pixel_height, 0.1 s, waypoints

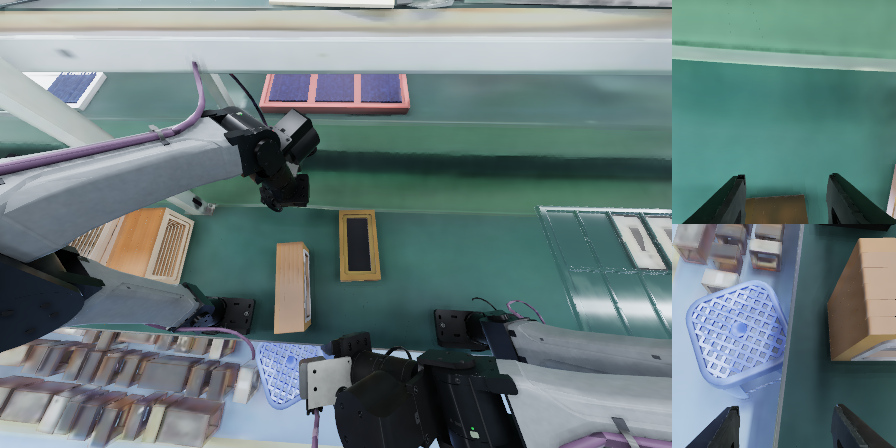R -25 432 -120, -65 76 -5, -8 0 100, 40. L -118 439 227, 1 99 13, 100 -1 1, 35. Camera 568, -2 94 35, 100 2 0

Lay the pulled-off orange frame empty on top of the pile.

done
